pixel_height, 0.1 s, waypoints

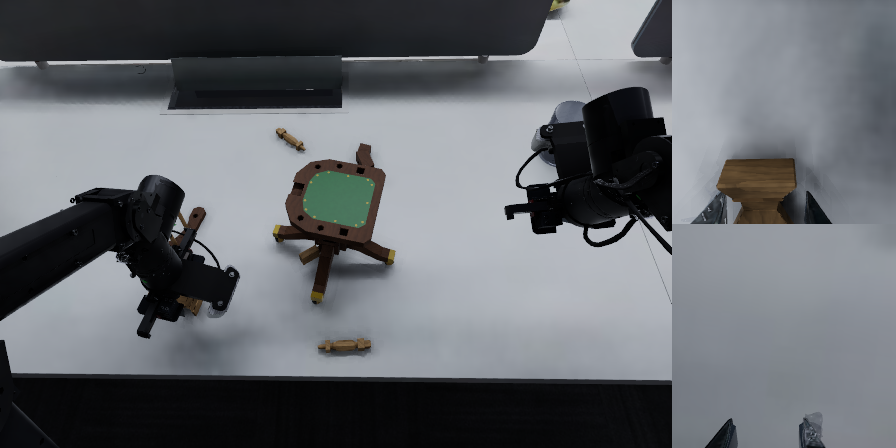R 272 542 358, -5 91 42, 99 1 10, 32. L -256 687 302, 3 100 -1, -25 0 -97, 36. Camera 707, -2 84 54, 100 3 0

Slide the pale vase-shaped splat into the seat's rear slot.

R547215165500500500501 L186302018500500501500
